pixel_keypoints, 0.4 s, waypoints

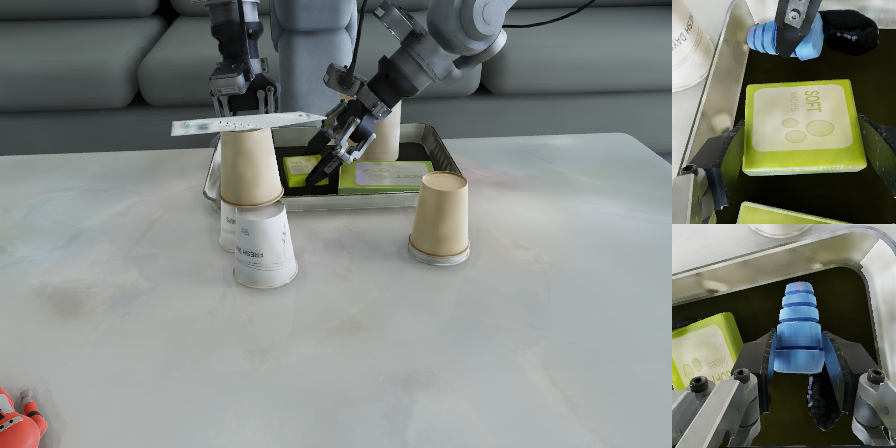R -112 -79 795, 9 96 27, -98 4 19, 32. L -42 -75 813, -69 68 24, -20 -50 84, 66. Camera 383, -1 -86 -51

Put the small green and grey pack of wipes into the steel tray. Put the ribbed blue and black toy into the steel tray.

R409303514436431515404433513 L529348513468419511476456516
